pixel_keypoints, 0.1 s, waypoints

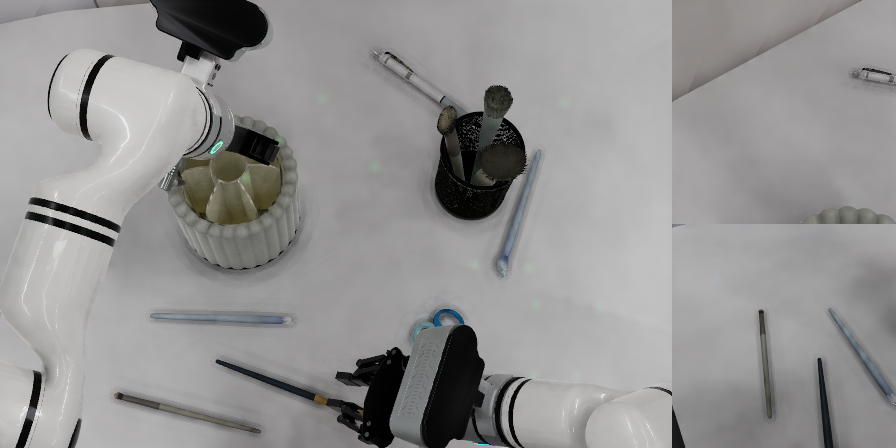R 10 162 974, -66 4 75, 33 -88 34, 23. L -86 -82 971, 17 -1 99, 89 42 -15, 2. Camera 1029, 0 -32 -95

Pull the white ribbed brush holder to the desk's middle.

R583773503495785510508728507 L430359498474388496460372497
